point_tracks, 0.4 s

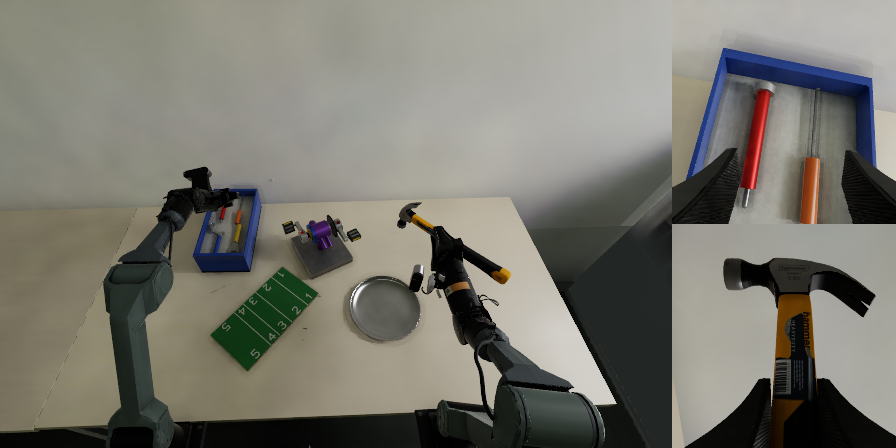R 237 26 777, -12 -77 63, 0 -64 -77, 25. L -356 -72 1035, 5 -5 100, 98 -20 -6, 58. Camera 895, 0 -64 -77
0: (455.0, 280.1, 0.701)
1: (435.3, 241.1, 0.795)
2: (439.8, 229.2, 0.760)
10: (204.1, 200.1, 0.915)
11: (233.4, 198.3, 1.033)
12: (209.4, 203.4, 1.038)

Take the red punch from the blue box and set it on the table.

0: (455.0, 280.1, 0.702)
1: (436.5, 237.8, 0.785)
2: (438.5, 232.6, 0.770)
10: (203.2, 198.3, 0.936)
11: (231.0, 200.0, 1.056)
12: (206.6, 202.1, 1.057)
